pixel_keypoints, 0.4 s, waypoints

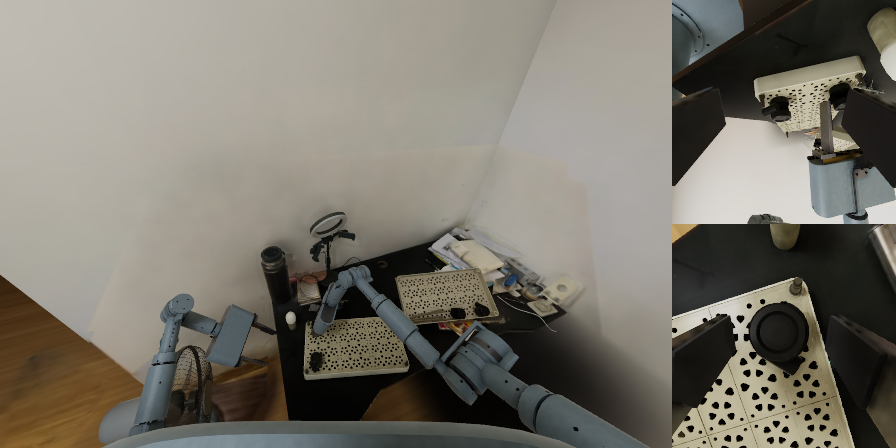R -71 389 845, -32 72 61, 24 -56 79, 70. L -226 411 726, 71 55 44, 9 -69 72, 87. Base. Camera 875, -1 -82 -57

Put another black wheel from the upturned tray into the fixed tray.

R489630507478661526482644487 L400666499437659499427711500 B500500500
